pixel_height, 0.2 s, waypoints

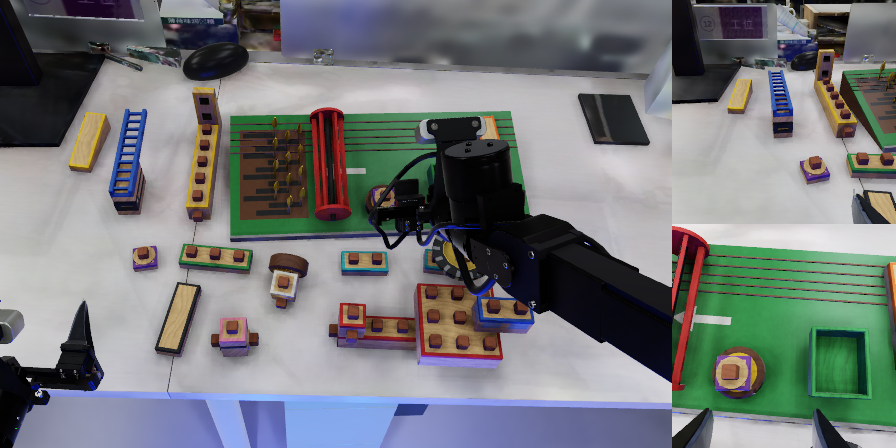R 148 569 452, -12 60 79, 99 1 15, 48. L -281 569 276, 4 13 99, 100 -1 -4, 88. Camera 700, 4 82 57, 100 -5 0

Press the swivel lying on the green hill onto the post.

R420189124504502501499
